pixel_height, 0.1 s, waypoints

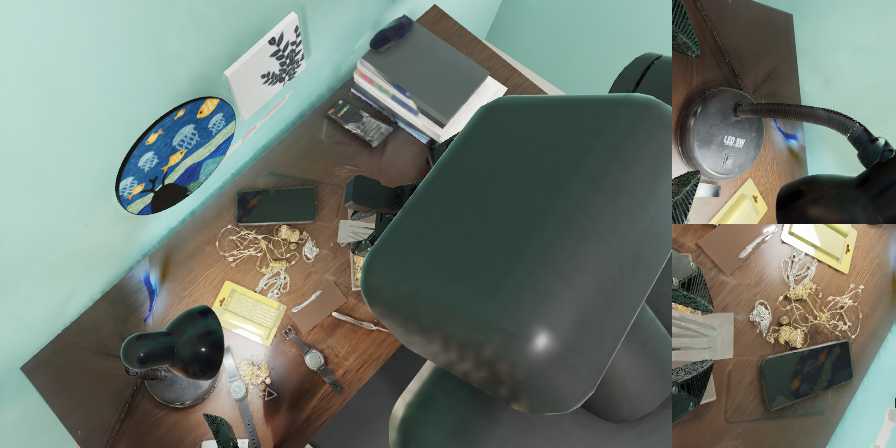R 33 935 262, -50 86 6, 13 0 99, 46. L -267 908 -83, -48 57 67, 81 0 58, 95. Camera 1018, 0 96 28, 100 0 0

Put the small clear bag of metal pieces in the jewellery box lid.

R368223062500497500456
